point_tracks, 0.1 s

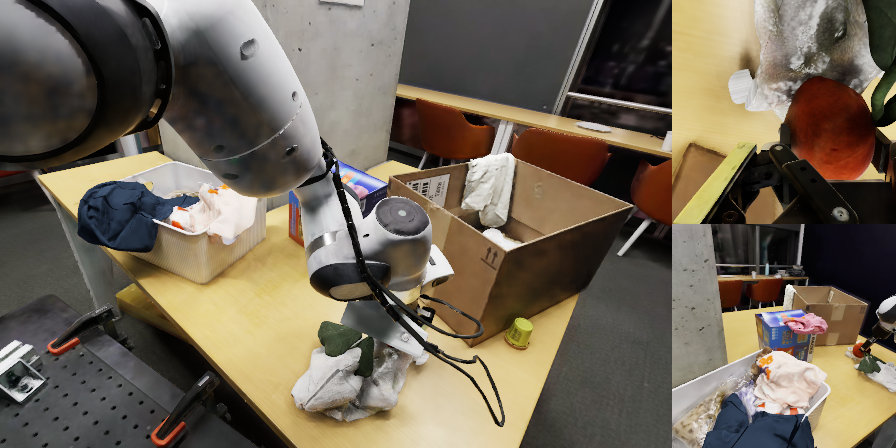R 119 202 713, 10 63 77, -89 -29 35, 59. Camera 606, 7 -86 -51
0: (396.4, 295.6, 0.620)
1: (413.2, 330.8, 0.699)
2: (376.4, 315.7, 0.727)

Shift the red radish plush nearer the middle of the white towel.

0: (402.4, 300.6, 0.631)
1: (408.7, 329.2, 0.719)
2: (389.6, 321.6, 0.733)
